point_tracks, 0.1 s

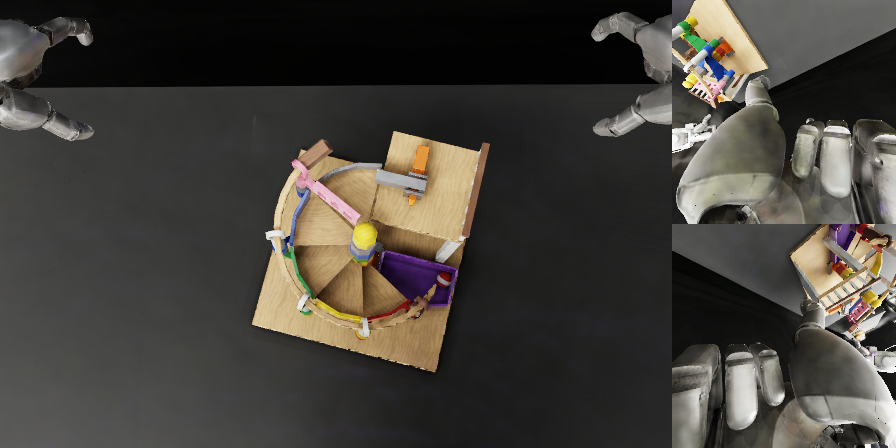R 308 -153 827, -26 17 95, -8 98 -20, 94, tips -63 -42 197, -64 -153 196, -26 -77 96, -8 -80 90, 10 -86 79. L -292 -148 826, 26 17 95, -10 -98 20, 93, tips -61 45 195, -63 153 196, -25 79 99, -6 81 93, 14 87 84. Camera 1030, 0 -20 -98
0: (690.7, 42.3, 0.713)
1: (613.9, 38.4, 0.839)
2: (613.5, 135.0, 0.816)
3: (-0.063, -0.042, 0.197)
4: (-0.064, -0.153, 0.196)
5: (-0.026, -0.077, 0.096)
6: (-0.008, -0.080, 0.090)
7: (0.010, -0.086, 0.079)
10: (-2.6, 47.3, 0.712)
11: (70.7, 42.4, 0.837)
12: (73.5, 138.8, 0.815)
13: (-0.061, 0.045, 0.195)
14: (-0.063, 0.153, 0.196)
15: (-0.025, 0.079, 0.099)
16: (-0.006, 0.081, 0.093)
17: (0.014, 0.087, 0.084)

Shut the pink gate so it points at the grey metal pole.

done
